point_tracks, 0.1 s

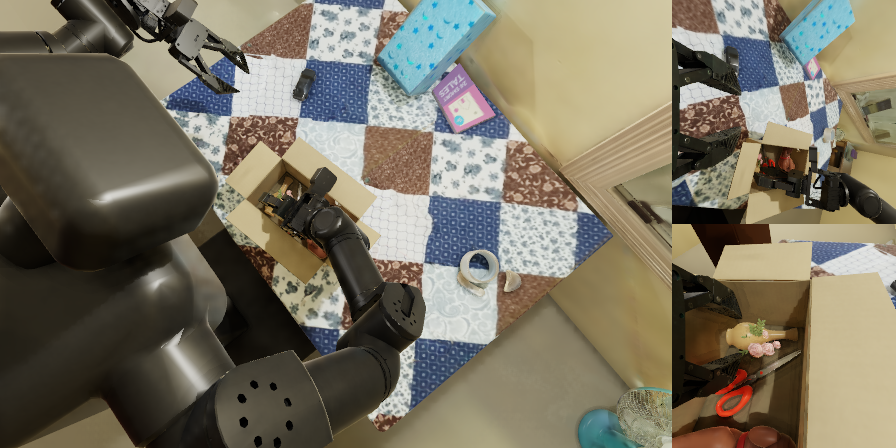R -168 -44 1073, -45 -13 89, 70 56 43, 56. L -222 -337 934, 69 41 60, -38 91 -18, 51. Camera 1087, 0 -19 -98
0: (289.2, 212.3, 0.966)
1: (263.3, 199.7, 1.056)
2: (284.8, 215.9, 1.089)
10: (196.7, 47.9, 0.862)
11: (235.9, 94.7, 0.927)
12: (248.6, 69.6, 0.940)

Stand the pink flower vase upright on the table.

0: (289.9, 212.6, 0.967)
1: (264.1, 200.0, 1.058)
2: (285.6, 216.3, 1.090)
10: (196.6, 47.8, 0.862)
11: (235.9, 94.6, 0.927)
12: (248.5, 69.6, 0.940)
